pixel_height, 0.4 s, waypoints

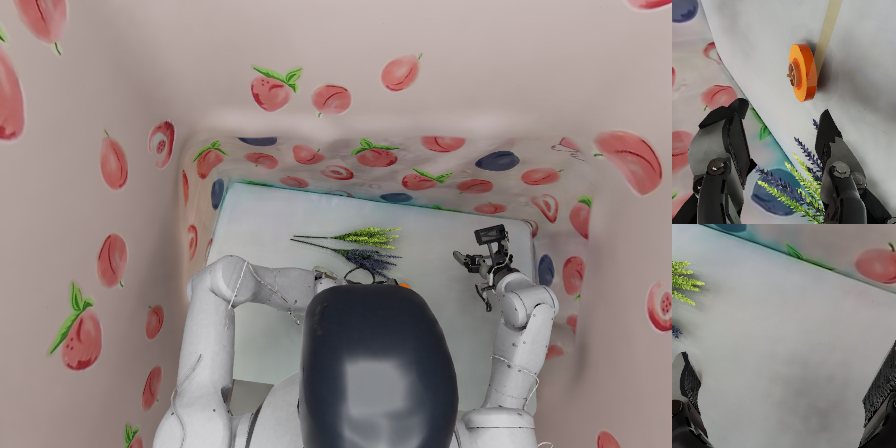R 387 1065 383, -20 59 78, 97 0 25, 121. L 168 1206 296, 83 53 17, -54 84 1, 47. Camera 1273, 1 92 39, 100 -1 0

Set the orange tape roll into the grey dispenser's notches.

L399293033508481497495
